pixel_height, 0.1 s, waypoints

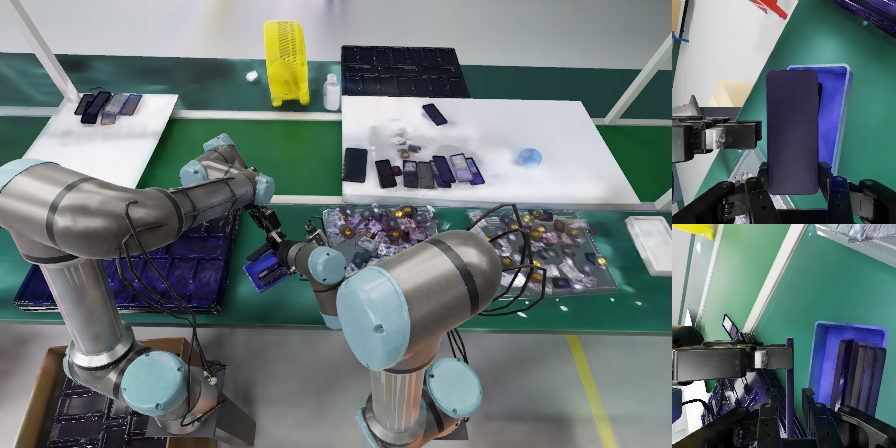R -155 908 536, -52 67 53, 47 74 -48, 26. L -153 934 593, 47 74 -48, -52 67 52, 52. Camera 1039, 2 82 57, 100 -3 0

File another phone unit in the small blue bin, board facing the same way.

R272249128501500501499 L276237105500500501483
